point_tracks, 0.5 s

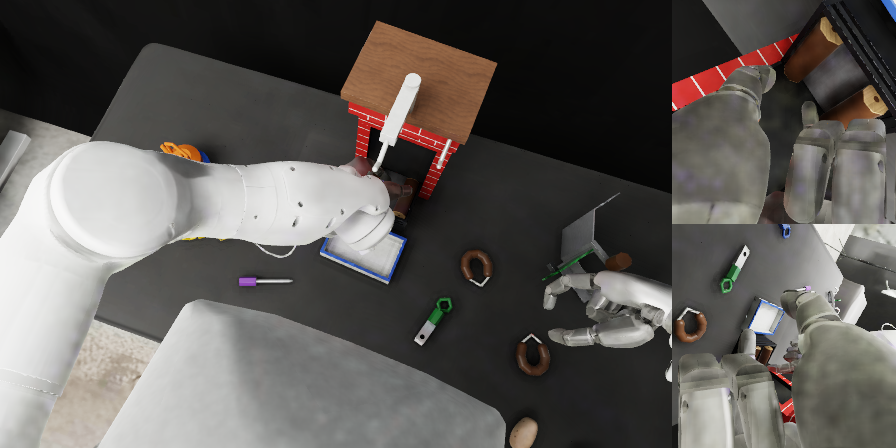R 310 137 667, -62 50 61, -20 64 -74, 40, tips -49 -74 197, -47 -120 197, -22 -78 96, -3 -81 91, 17 -87 82. L 106 -66 839, 69 18 70, -60 -40 69, 39, tips -44 79 196, -43 126 196, -17 82 97, 2 84 90, 22 86 82. Camera 875, 0 -32 -95
0: (641.2, 285.2, 0.594)
1: (552.5, 304.4, 0.689)
2: (558.3, 338.1, 0.645)
3: (-0.049, -0.074, 0.197)
4: (-0.047, -0.120, 0.197)
5: (-0.022, -0.078, 0.096)
6: (-0.003, -0.081, 0.091)
7: (0.017, -0.087, 0.082)
10: (350.4, 168.7, 0.755)
11: (384.2, 181.1, 0.860)
12: (406.9, 192.7, 0.819)
13: (-0.044, 0.079, 0.196)
14: (-0.043, 0.126, 0.196)
15: (-0.017, 0.082, 0.097)
16: (0.002, 0.084, 0.090)
17: (0.022, 0.086, 0.082)

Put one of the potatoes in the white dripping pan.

0: (588.0, 344.0, 0.622)
1: (530.1, 358.4, 0.732)
2: (555.1, 404.1, 0.689)
3: (-0.051, -0.069, 0.198)
4: (-0.049, -0.126, 0.198)
10: (350.2, 168.8, 0.755)
11: (383.4, 180.8, 0.861)
12: (407.4, 193.1, 0.818)
